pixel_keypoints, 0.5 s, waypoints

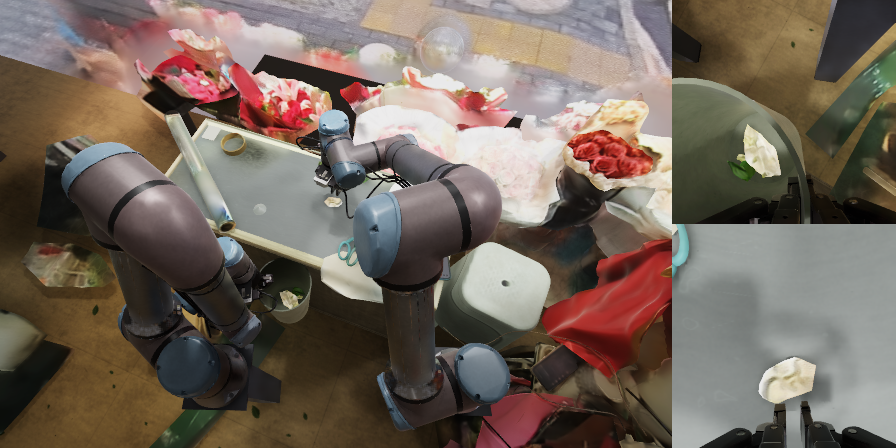R -1 -110 1174, 2 46 89, -88 -42 23, 13. L -244 208 1148, 9 46 88, -98 18 0, 5. Camera 1033, -2 -46 -89

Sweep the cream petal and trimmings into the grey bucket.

R504415530510451527498444528 L412579500422599500426598500
